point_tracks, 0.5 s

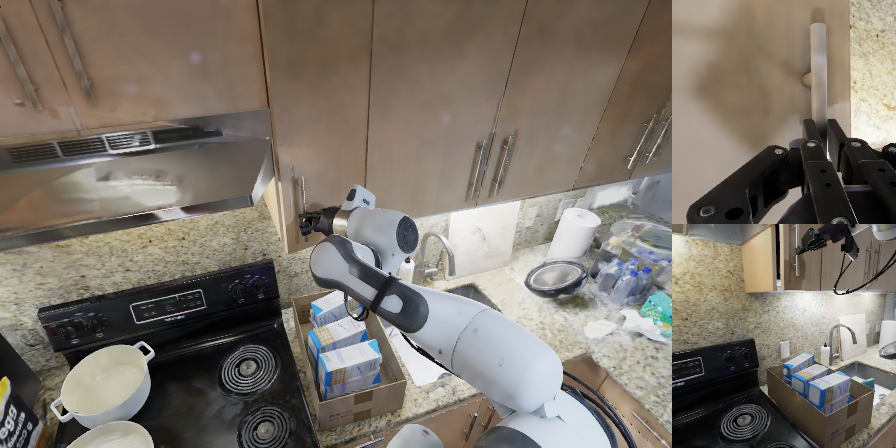R -80 -18 959, -61 -12 78, -75 39 -53, 13. Camera 1198, -1 -82 -57
0: (333.4, 222.4, 0.865)
1: (310.0, 214.7, 0.968)
2: (299.9, 219.5, 0.950)

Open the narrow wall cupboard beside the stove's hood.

0: (372.3, 231.8, 0.835)
1: (335.4, 227.0, 0.922)
2: (330.4, 230.8, 0.909)
